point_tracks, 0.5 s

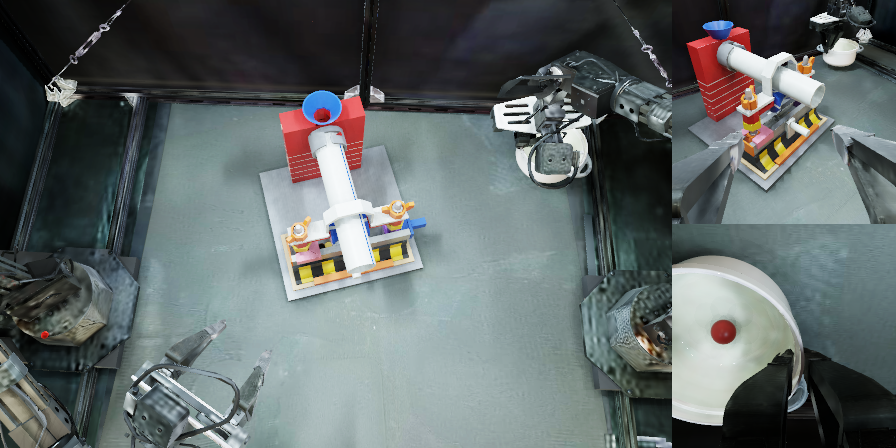R 328 -142 986, 1 36 93, -100 3 0, 4. L -116 147 695, 55 -72 42, 83 50 -23, 59. Camera 943, 0 -36 -93
0: (545.4, 105.4, 0.874)
1: (528.8, 143.3, 0.986)
2: (515.5, 143.7, 0.986)
10: (178.0, 426.8, 0.645)
11: (268.1, 360.1, 0.686)
12: (217.4, 325.1, 0.705)

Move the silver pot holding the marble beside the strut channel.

0: (522.9, 125.3, 0.832)
1: (507.7, 162.9, 0.944)
2: (496.1, 164.7, 0.943)
10: (166.1, 452.6, 0.625)
11: (267.4, 399.2, 0.677)
12: (221.4, 355.1, 0.699)
